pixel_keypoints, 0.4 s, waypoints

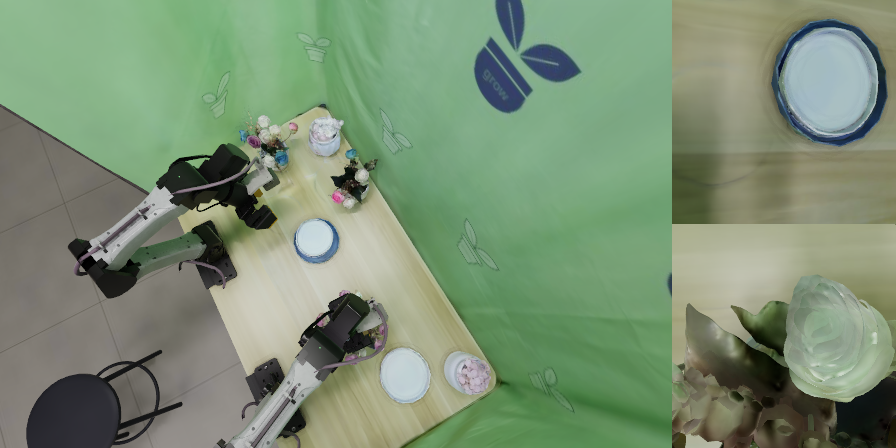R 53 242 872, 37 2 93, 46 87 -20, 77. L -185 -49 885, 53 22 82, 51 69 -51, 93. Camera 1035, 0 -24 -97

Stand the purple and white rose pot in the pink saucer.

R504659520512624517524660522 L395453501440496499422450503
